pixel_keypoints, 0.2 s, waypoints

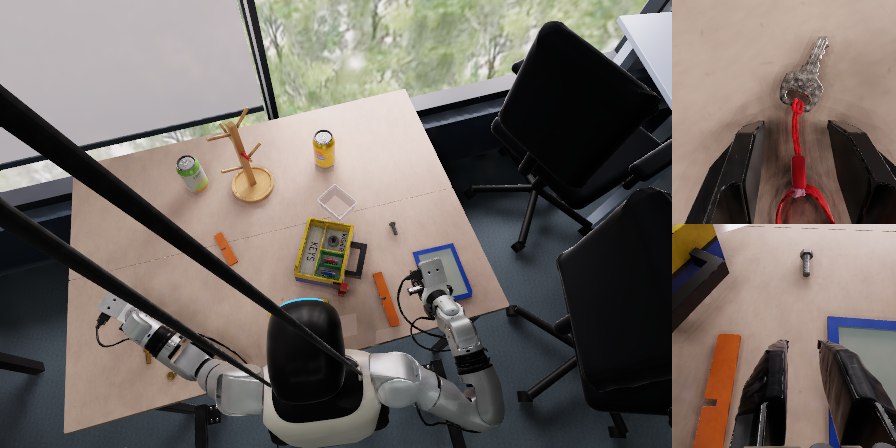R 197 118 994, -26 -46 85, 95 -29 13, 18. L -523 236 1051, -54 15 83, 41 -81 41, 36. Camera 1041, -2 -46 -89

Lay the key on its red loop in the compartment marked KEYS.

R603618500572576499588568500 L307639502305625501294650504
